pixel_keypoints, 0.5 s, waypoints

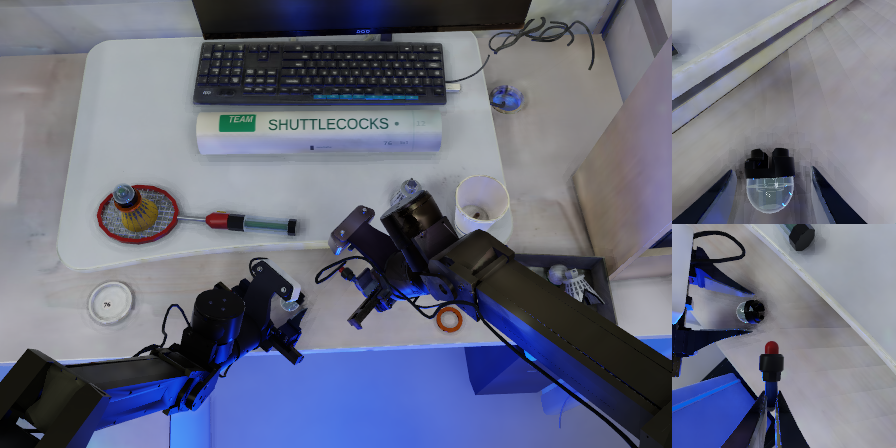R 38 83 834, -48 19 86, 63 -61 49, 7. L -73 121 932, 55 -30 78, 75 60 -30, 51. Camera 909, -1 -43 -90

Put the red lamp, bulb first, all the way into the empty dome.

R579575500524596502531582498 L403664503471633504440592502
